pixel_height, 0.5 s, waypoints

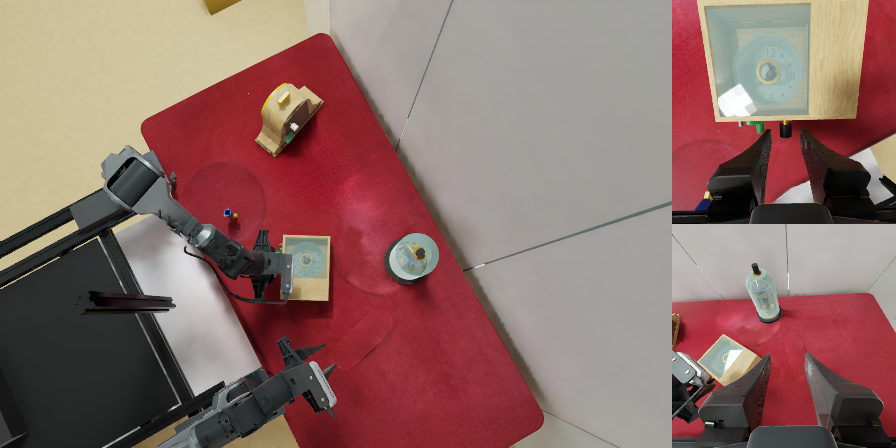R -24 1139 -103, 64 66 39, 49 4 -87, 41. L -161 1318 105, 24 97 1, -3 2 -100, 36. Camera 1397, 0 99 16, 100 0 0

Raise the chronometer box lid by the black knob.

R325358258500500500501 L274267066499500500499
